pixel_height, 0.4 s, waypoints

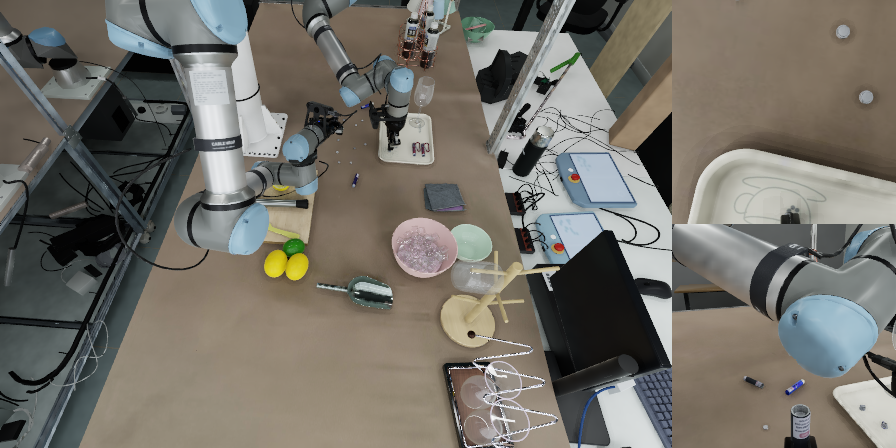R -3 837 1035, 39 35 85, 91 0 -42, 12. L 222 984 1051, 0 100 0, -14 0 99, 3. Camera 1011, 0 82 57, 100 0 0

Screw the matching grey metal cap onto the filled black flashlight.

R334120174500500500489 L382130119500500500497
